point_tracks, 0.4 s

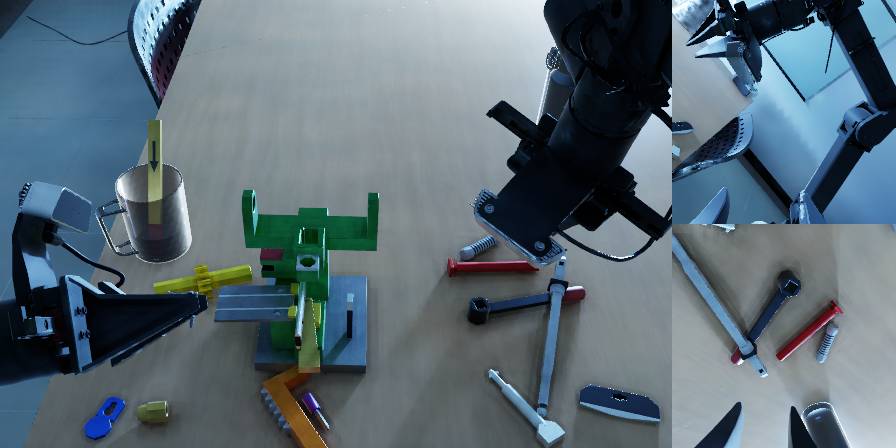R 195 -8 646, -5 53 84, -69 -63 35, 21. L -104 56 481, 98 -21 7, 4 -14 -99, 34. Camera 600, 0 -76 -65
0: (595.9, 130.6, 0.545)
1: (566.1, 229.1, 0.639)
2: (530.4, 201.0, 0.653)
10: (7.6, 345.4, 0.473)
11: (176.1, 305.3, 0.454)
12: (190.3, 307.2, 0.508)

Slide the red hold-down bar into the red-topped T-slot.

0: (592.3, 151.9, 0.587)
1: (554.5, 233.7, 0.686)
2: (532.8, 199.7, 0.702)
10: (7.7, 345.5, 0.473)
11: (176.1, 305.3, 0.454)
12: (190.4, 307.0, 0.508)
